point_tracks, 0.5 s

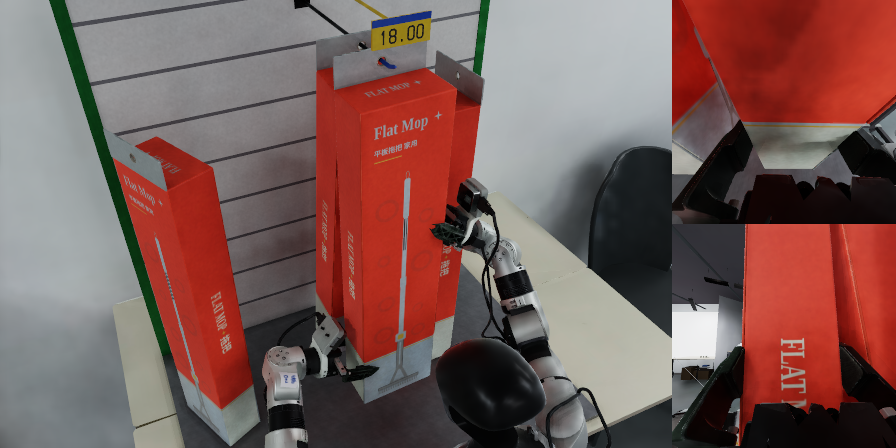R 138 -18 983, -74 -26 -62, -43 -53 73, 76. L 54 248 1135, 89 -4 45, 40 54 -74, 75. Camera 1104, -3 -79 -61
0: (463.2, 231.7, 1.057)
1: (435.5, 228.8, 0.948)
2: (404.7, 198.5, 1.018)
10: (306.8, 363.0, 1.081)
11: (375.3, 371.9, 1.100)
12: (353.8, 336.7, 1.170)

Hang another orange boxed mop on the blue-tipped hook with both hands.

0: (464.3, 232.0, 1.059)
1: (436.7, 229.5, 0.948)
2: (404.9, 197.7, 1.023)
10: (305.6, 363.5, 1.080)
11: (374.9, 373.3, 1.097)
12: (351.7, 335.8, 1.172)
